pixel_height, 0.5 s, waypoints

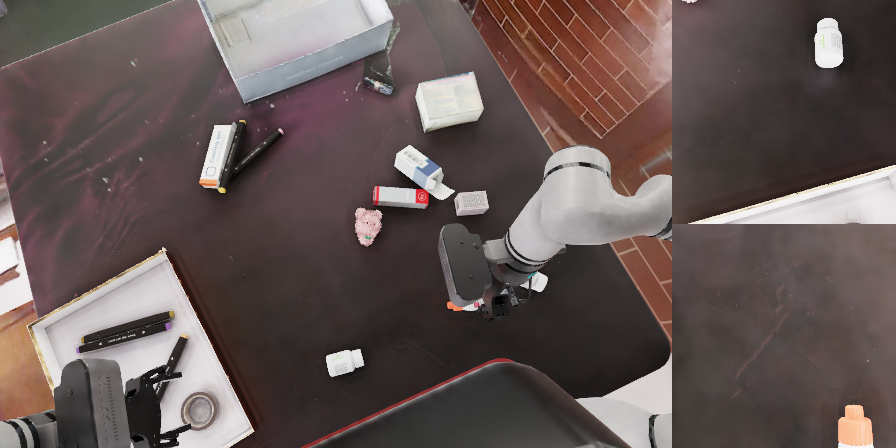R 221 715 82, -1 98 -21, -13 21 97, 25. L -227 636 -65, 38 92 11, 28 0 -96, 63. Camera 751, -1 96 28, 100 1 0

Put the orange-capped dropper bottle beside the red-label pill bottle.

R478301027500500501516 L174404115500500500501
